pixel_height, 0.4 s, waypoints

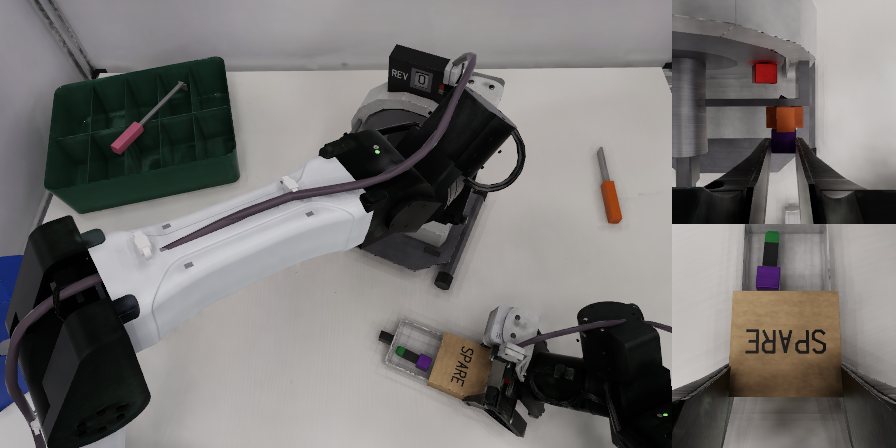R 152 680 159, -77 54 34, 40 0 92, 72. L 106 529 349, 34 68 65, 90 -3 -44, 16. Camera 703, -5 86 50, 100 5 0

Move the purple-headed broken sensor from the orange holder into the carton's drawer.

R479374022500500500489 L422235181496502506484
